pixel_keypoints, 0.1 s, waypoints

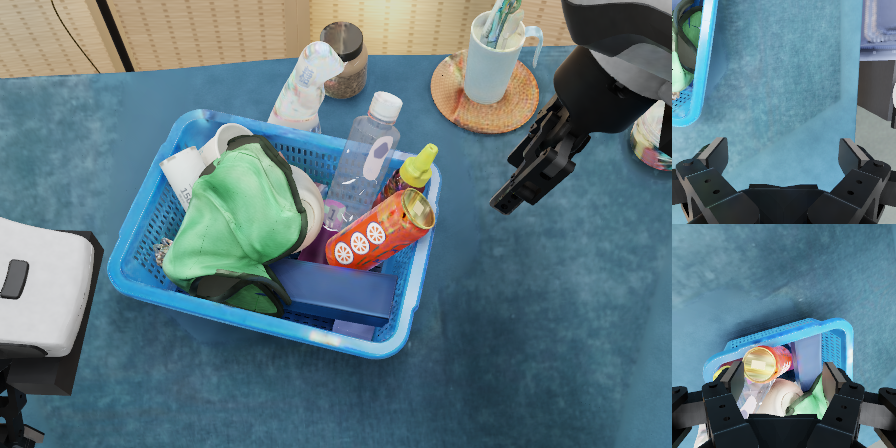R 171 -44 611, -36 53 76, -41 65 -64, 61. L -224 115 489, -1 48 88, -3 88 -48, 85. Camera 784, 0 -46 -89

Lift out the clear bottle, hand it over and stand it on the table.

R719237590649342567622388564
